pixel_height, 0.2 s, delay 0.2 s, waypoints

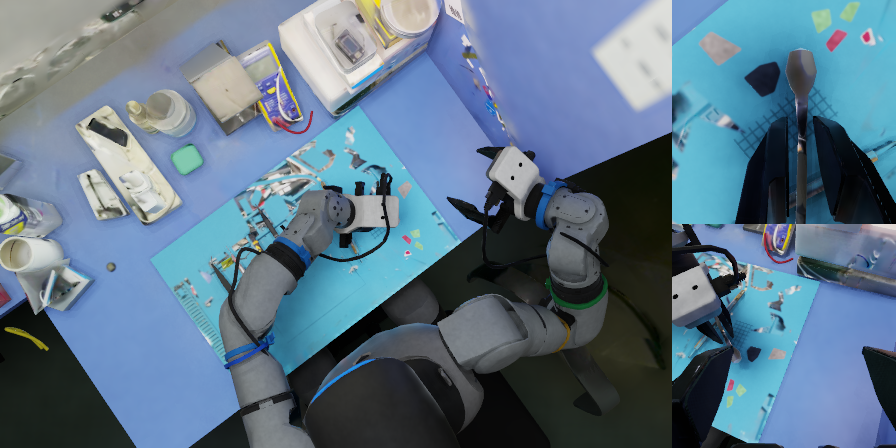R 195 792 129, -69 60 41, 54 5 84, 82. L 63 942 79, 52 86 -2, -2 -1 -100, 15. Camera 984, 0 100 8, 100 0 0

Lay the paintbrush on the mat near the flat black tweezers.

R469177192 L374218046501500498485
